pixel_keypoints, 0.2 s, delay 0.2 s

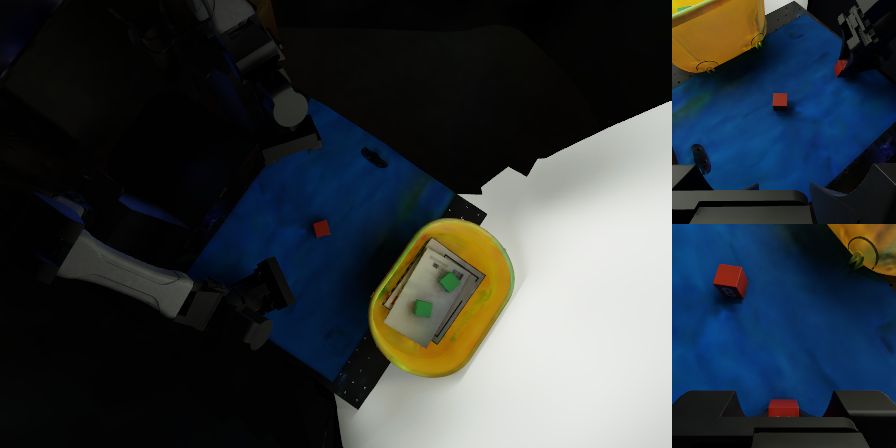R -150 143 1041, 49 -15 86, 43 90 -9, 26. L -85 -140 974, 20 69 70, -95 32 -3, 57. Camera 1066, 0 -11 -99

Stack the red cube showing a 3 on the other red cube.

R390625461429594462433608464 L439310498436399498477379499
